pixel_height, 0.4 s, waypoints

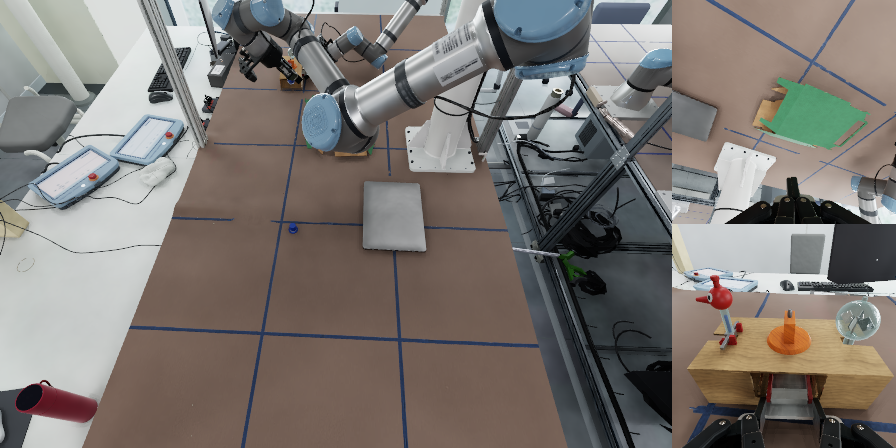R -156 985 1625, -81 59 -1, -1 0 100, 52. L -132 671 1074, 55 79 26, -43 0 90, 0. Camera 1013, 0 82 58, 100 1 0

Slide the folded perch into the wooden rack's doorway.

R305074028500500500465 L298079343500500500499
